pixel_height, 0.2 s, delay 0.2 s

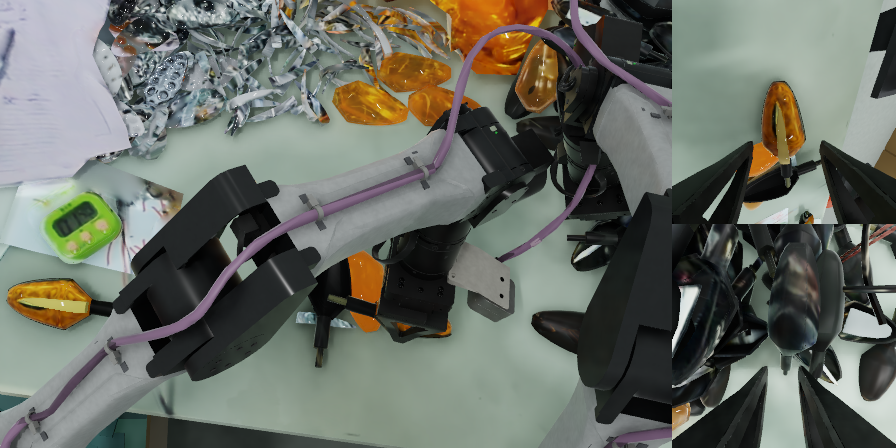R 366 775 334, 41 91 0, -4 2 -100, 30. L 145 790 210, -6 95 -30, -20 -31 -93, 69. Camera 839, 8 93 35, 100 -9 0

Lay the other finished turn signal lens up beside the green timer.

R599198064500500500501 L402310029501499500501
